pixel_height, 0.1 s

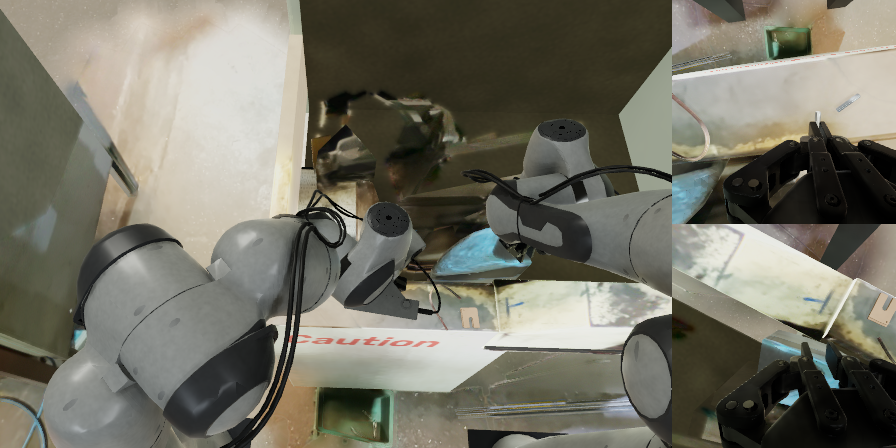R 386 955 402, 12 97 -20, -91 2 -42, 21. L 72 1039 347, -2 100 -2, -98 -1 18, 5. Camera 1321, -1 90 44, 100 1 0

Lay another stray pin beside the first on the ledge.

R525254367500500500501 L370299259501499498495
